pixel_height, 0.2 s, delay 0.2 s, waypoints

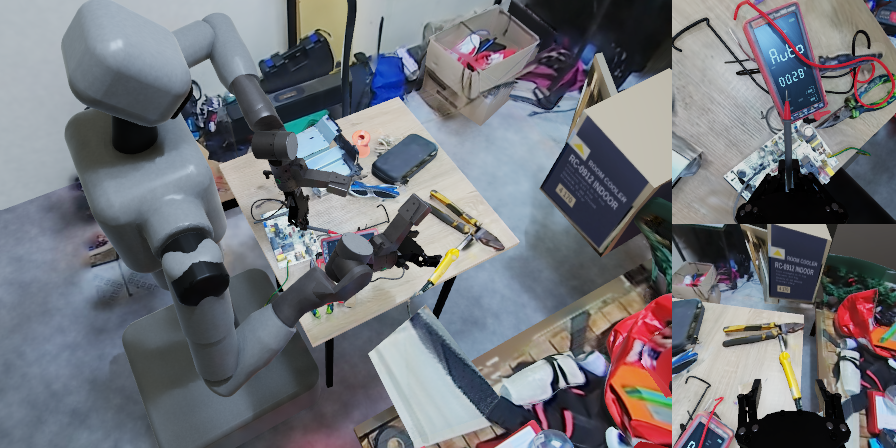R 211 1027 613, 68 57 46, 58 -4 -81, 70. L -67 1111 724, 20 96 -18, -25 -12 -96, 9. Camera 1177, 1 84 55, 100 -1 0

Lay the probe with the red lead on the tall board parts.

L292231054497464501491
